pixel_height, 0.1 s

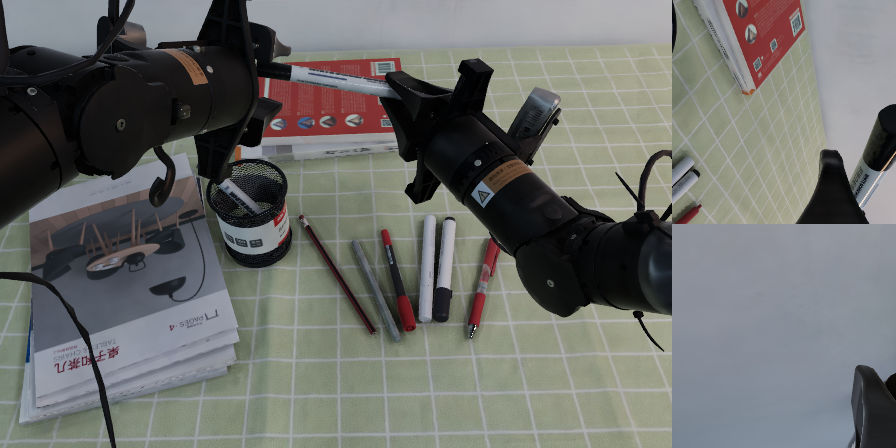R 48 336 423, -53 -5 85, -25 96 -11, 14. L -67 297 397, 36 50 79, 22 -87 45, 41. Camera 558, -2 78 62, 100 3 0

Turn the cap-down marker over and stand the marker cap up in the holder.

R398091222500500500496 L270071259501499500499
